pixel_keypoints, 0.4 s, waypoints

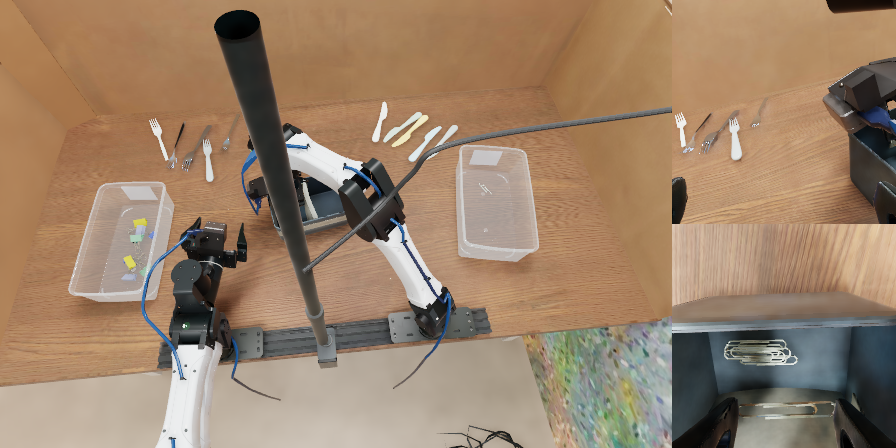R -124 -57 1018, -5 46 89, -24 -87 43, 49. L -265 3 887, 5 -83 56, 98 14 12, 93. Camera 965, -2 -46 -89

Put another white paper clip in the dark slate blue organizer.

R450444532458496529454469526 L374572500410507500361497500
